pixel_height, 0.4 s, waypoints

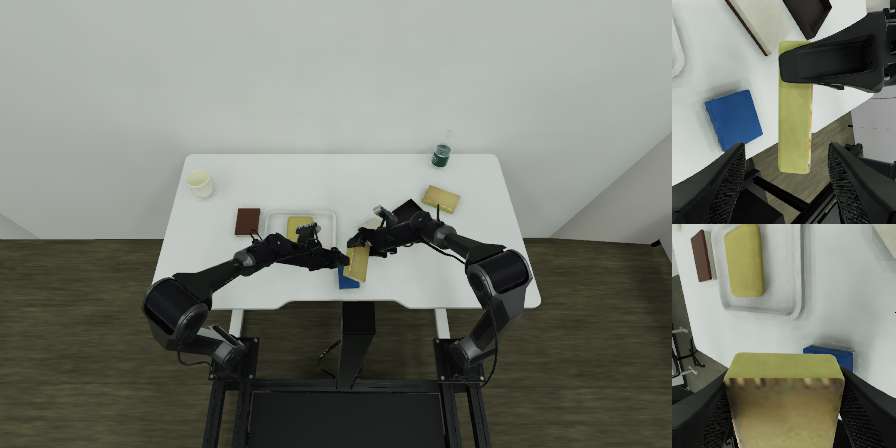R 72 917 448, -70 71 7, 71 70 -6, 66. L 9 881 386, 71 68 16, 70 -69 -18, 59. Camera 1033, 1 87 50, 100 -1 0

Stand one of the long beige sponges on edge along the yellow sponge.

R357246118500501502460 L339261154500501499499
